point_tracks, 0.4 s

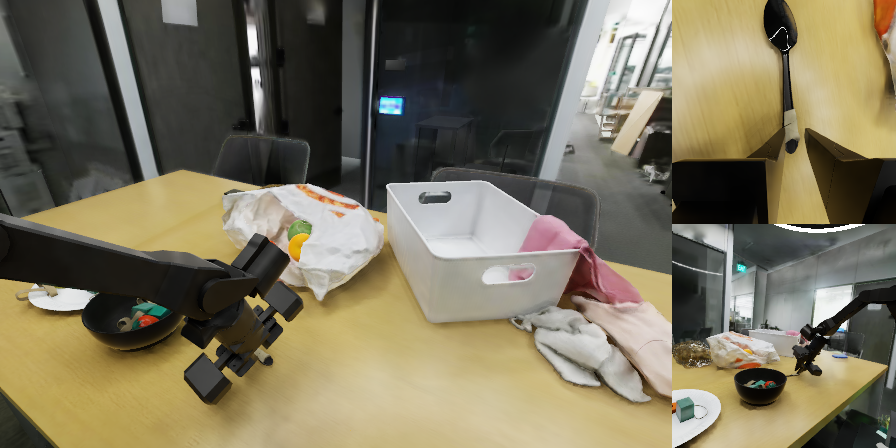R -127 210 548, 5 57 82, 64 -65 41, 18. Camera 455, 0 -90 -44
0: (238.3, 327.4, 0.450)
1: (251.2, 359.8, 0.540)
2: (267.9, 341.6, 0.556)

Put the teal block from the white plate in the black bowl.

0: (232.5, 313.2, 0.442)
1: (244.7, 350.1, 0.531)
2: (265.2, 328.5, 0.550)
